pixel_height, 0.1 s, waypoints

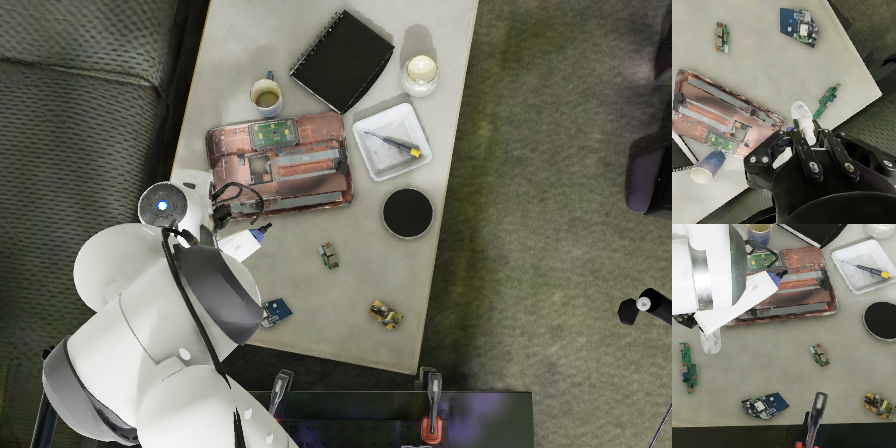R -243 1368 179, 1 100 0, -82 1 -58, 28. Camera 1470, 0 99 15, 100 0 0

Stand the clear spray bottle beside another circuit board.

R209236121500500500472
